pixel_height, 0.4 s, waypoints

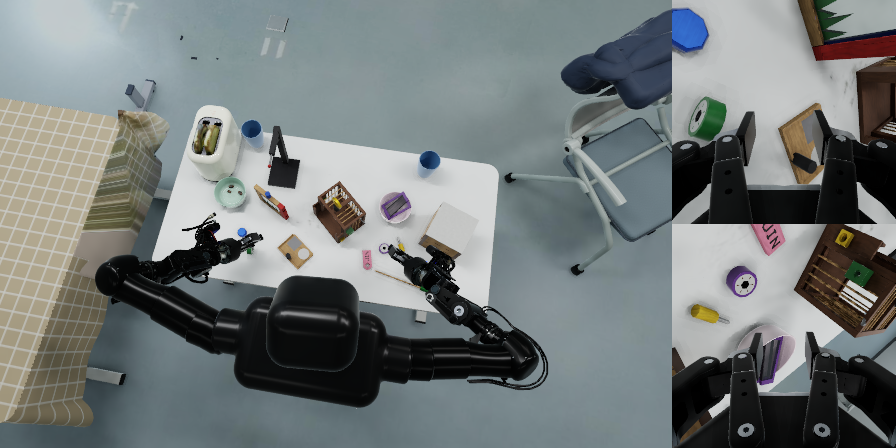R 182 1306 291, -37 70 61, -74 -61 26, 38. L -284 1361 337, 47 77 42, 73 -61 31, 47. Camera 1444, -1 96 28, 100 1 0

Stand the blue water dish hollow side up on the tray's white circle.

R396251138500500500501 L245236075537548536501
